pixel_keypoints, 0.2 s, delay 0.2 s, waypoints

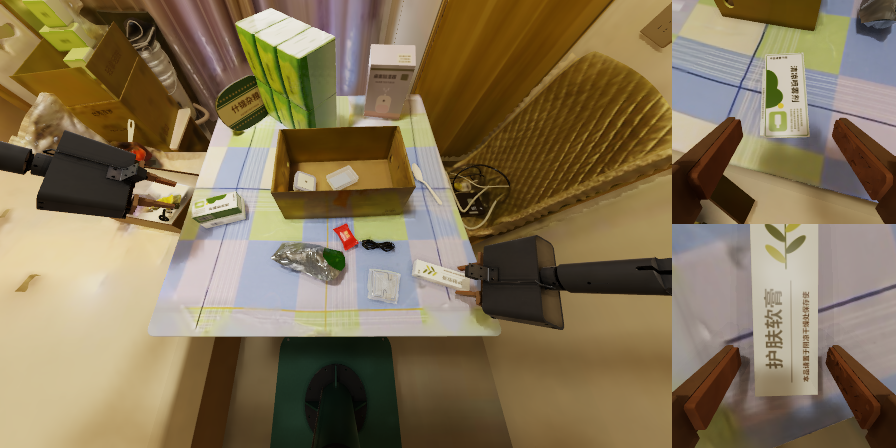R 294 130 434, -31 29 90, 33 -86 39, 50. L -380 -68 425, 59 17 79, 26 89 -38, 53. Base. Head 0 66. Camera 494, 0 -41 -91

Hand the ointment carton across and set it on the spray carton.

R686582519622604518624565510 L244425498332474501334437495 B500500499 E500498
